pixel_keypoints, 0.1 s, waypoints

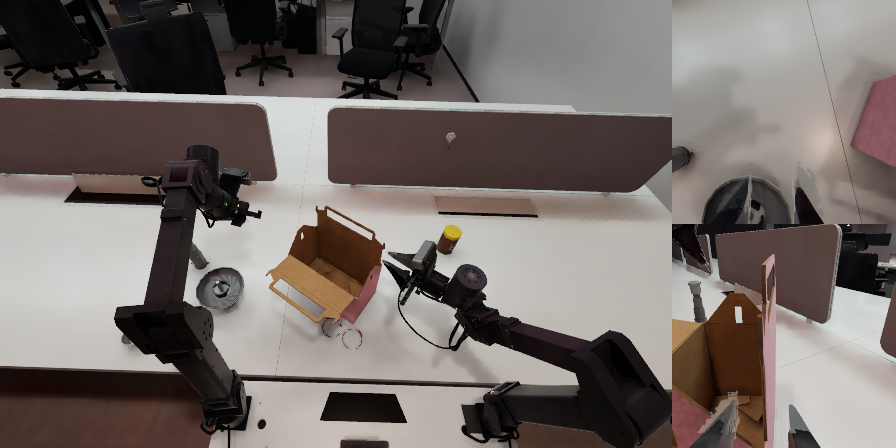R 135 88 737, -81 -44 37, 58 -63 52, 27. L -245 -13 743, 10 27 96, 96 23 -16, 24. Camera 817, 2 -64 -77

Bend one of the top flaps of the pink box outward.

R590581511540555508551533512 L380469498412495498394488500
